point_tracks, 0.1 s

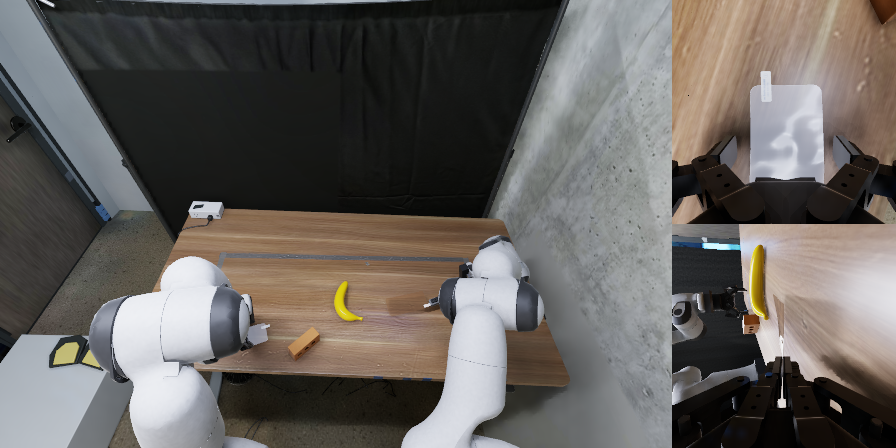R 357 280 1178, -93 36 7, 29 62 73, 2. L -298 375 1116, 24 60 76, 29 70 -65, 85. Camera 1103, 2 -67 -74
0: (466.6, 290.2, 1.169)
1: (434.5, 300.2, 1.170)
2: (435.0, 302.9, 1.186)
10: (231.8, 320.0, 1.025)
11: (250.7, 347.9, 1.082)
12: (247.1, 319.7, 1.151)

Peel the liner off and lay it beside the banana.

0: (466.5, 289.9, 1.173)
1: (434.3, 299.6, 1.175)
2: (434.6, 301.9, 1.190)
10: (231.6, 320.6, 1.029)
11: (250.3, 348.0, 1.087)
12: (246.5, 319.9, 1.155)
